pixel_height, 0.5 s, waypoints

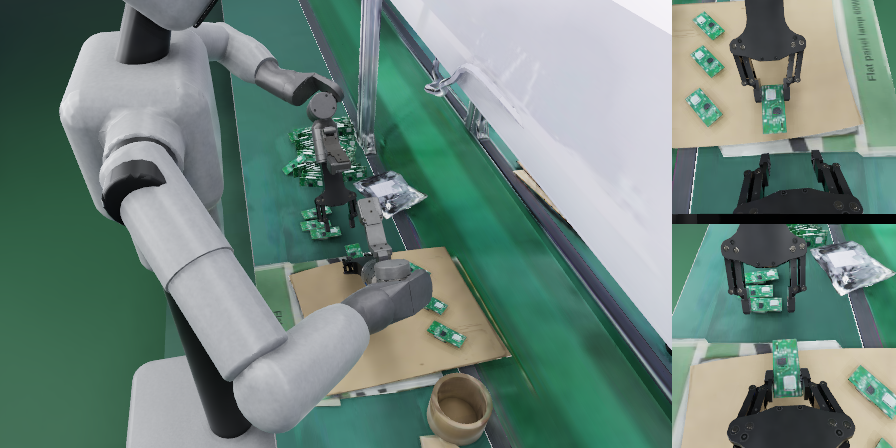R 46 797 773, -19 58 80, 97 -1 24, 31. L 7 778 858, 15 76 -63, -97 0 -24, 48. Camera 869, 0 67 74, 100 0 0

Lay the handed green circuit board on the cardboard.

R353266059500542501489 L339214085501541500494
